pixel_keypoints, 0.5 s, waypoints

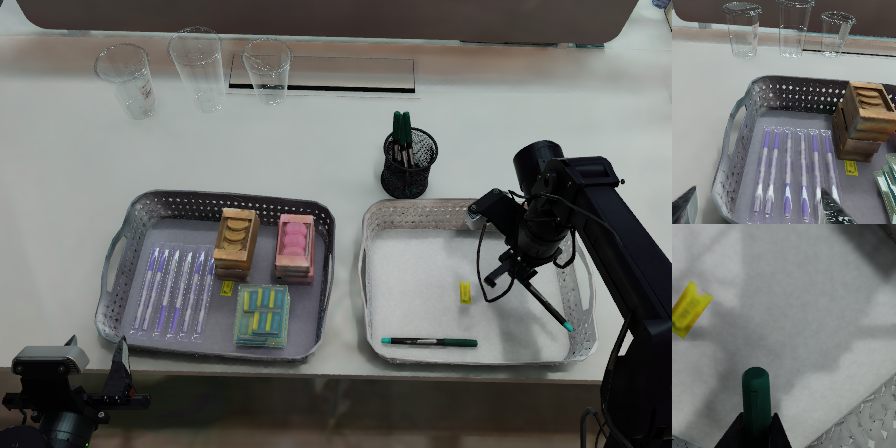R 272 70 871, -1 49 87, 79 -53 30, 10. L -300 152 725, 3 -72 69, 100 -1 -5, 61. Camera 870, 1 -49 -87

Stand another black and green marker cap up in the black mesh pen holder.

R706504482675570484687558482 L230820500297681500230680500
